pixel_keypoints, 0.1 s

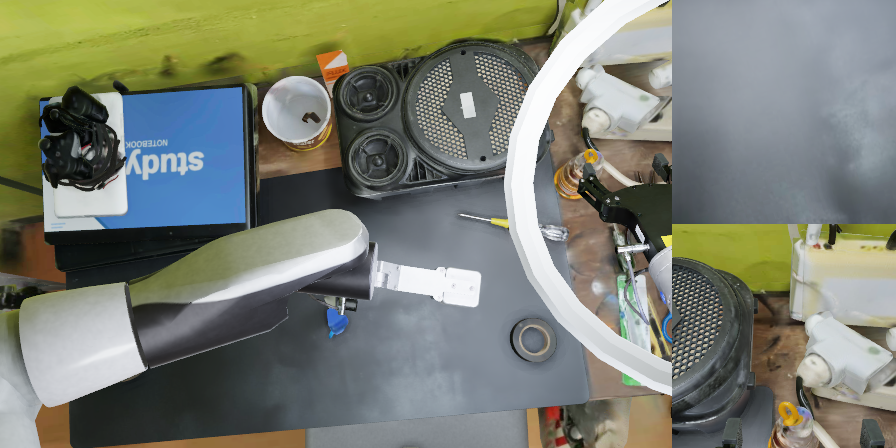R 326 -59 642, -1 -70 72, 99 -12 -11, 69. L 27 78 814, 13 14 98, -12 98 -13, 31. Camera 856, -13 -15 -98

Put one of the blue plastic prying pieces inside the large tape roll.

L523578512529614509532557511
